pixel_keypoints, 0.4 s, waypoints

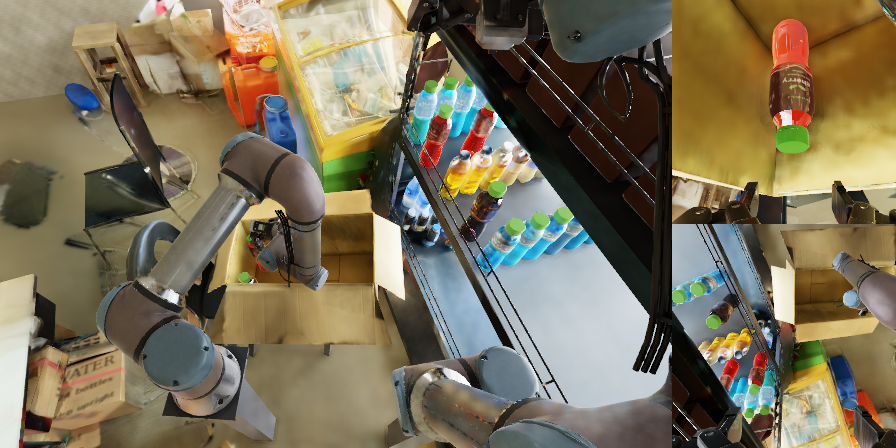R 168 -249 515, 3 8 100, -100 -7 4, 87. L -304 33 1429, -64 3 77, -53 71 -47, 61. Camera 932, 3 -57 -82

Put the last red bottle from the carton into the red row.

R652143500661236500579231500 L434519540413529540424510535
